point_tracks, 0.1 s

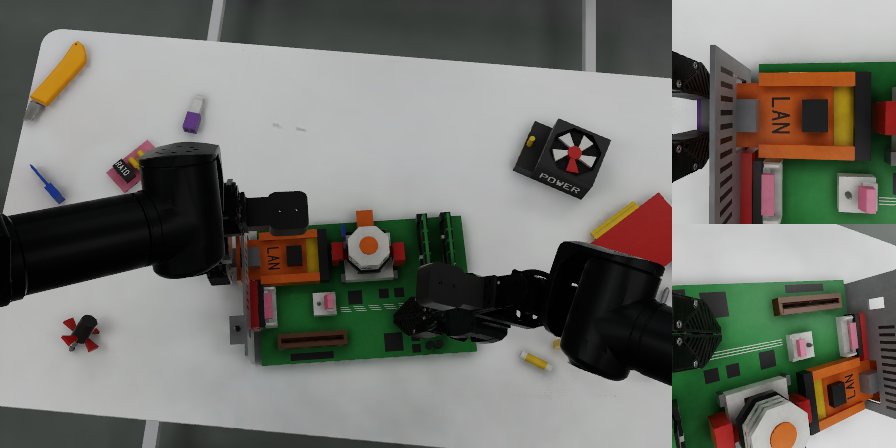R 98 133 1142, -57 20 80, 10 -95 31, 0. L -161 51 1165, -1 31 95, 7 95 -31, 28. Camera 1158, 0 -31 -95
0: (466.9, 309.5, 1.046)
1: (406.0, 326.7, 1.139)
2: (407.0, 312.5, 1.145)
10: (210.8, 235.0, 1.051)
11: (222.9, 276.6, 1.158)
12: (221.8, 244.1, 1.173)

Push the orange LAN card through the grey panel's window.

0: (470.6, 317.9, 1.055)
1: (411.2, 336.1, 1.148)
2: (412.1, 322.1, 1.154)
10: (218.6, 234.7, 1.050)
11: (230.5, 272.2, 1.159)
12: (229.8, 247.8, 1.170)
